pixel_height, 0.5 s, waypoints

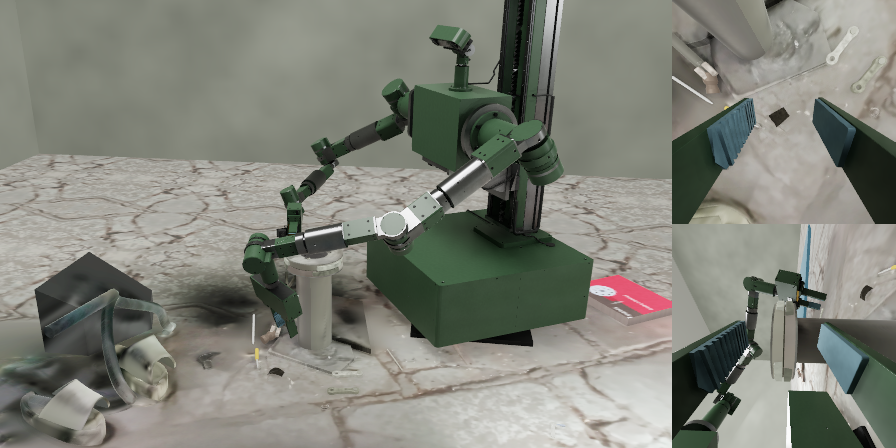R -129 737 1858, 1 0 -100, -1 100 0, 64. L -131 860 1564, 19 95 26, 62 9 -78, 53. Camera 1008, 0 34 94, 100 0 0

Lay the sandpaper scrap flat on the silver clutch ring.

R293243271500500500501 L279339113492536522499
